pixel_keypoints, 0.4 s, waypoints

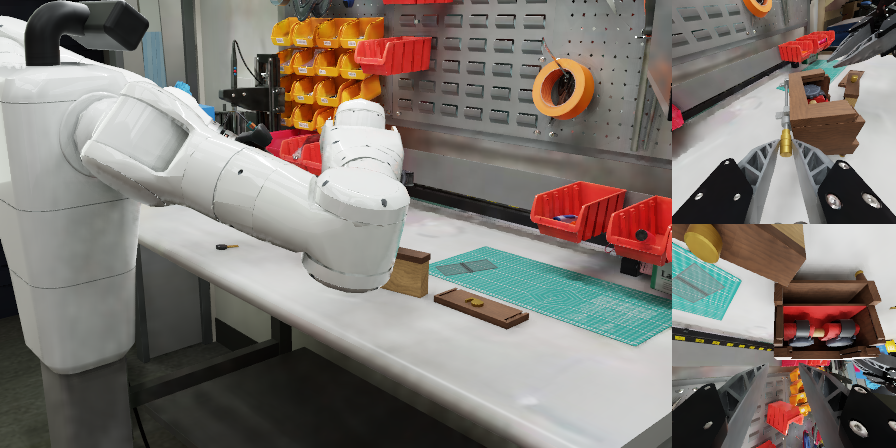R 71 -65 1333, 13 23 96, -99 -4 14, 36. L -79 -67 1468, 86 50 11, -14 44 -89, 14. Camera 471, 0 -96 -28

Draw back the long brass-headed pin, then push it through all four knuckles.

R533418500555449500522447500 L413406499464454504465449495
